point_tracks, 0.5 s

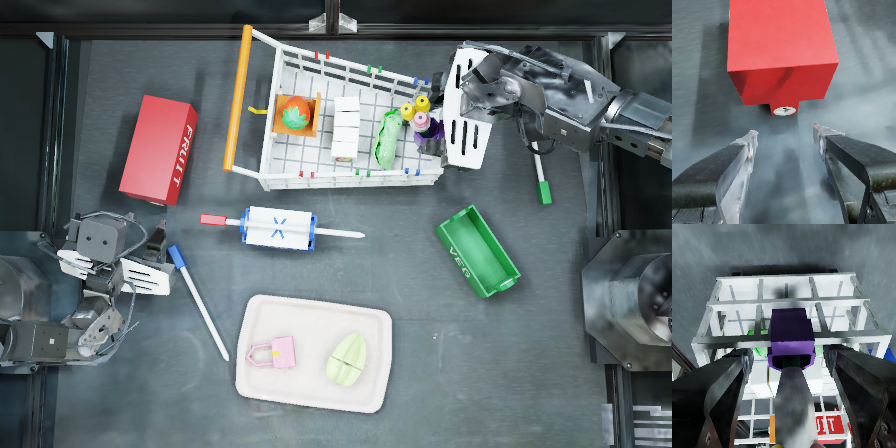R 127 -133 780, -27 10 96, -13 98 -13, 52. L -282 -1 829, 16 -69 71, 98 22 -1, 43. Camera 862, 1 -14 -99
0: (470.3, 101.9, 0.665)
1: (430.1, 103.6, 0.785)
2: (424.6, 153.1, 0.775)
10: (109.0, 285.6, 0.744)
11: (165.9, 227.9, 0.829)
12: (124.4, 218.7, 0.829)

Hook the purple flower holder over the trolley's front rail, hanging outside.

0: (470.1, 101.4, 0.665)
1: (428.4, 114.4, 0.782)
2: (425.4, 141.0, 0.777)
10: (109.1, 285.8, 0.744)
11: (165.7, 228.0, 0.829)
12: (124.7, 218.8, 0.829)
